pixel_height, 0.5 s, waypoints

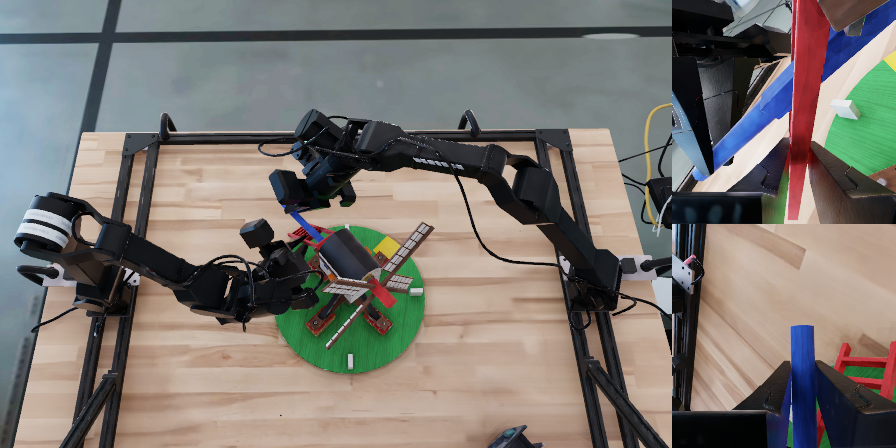R -88 904 441, -64 74 -22, 67 68 31, 12. L -69 913 377, 53 34 77, 51 60 -62, 9. Camera 1022, 0 91 41, 100 1 0

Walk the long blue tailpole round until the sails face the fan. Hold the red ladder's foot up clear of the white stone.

R292210118500500500498 L306249101483500485496
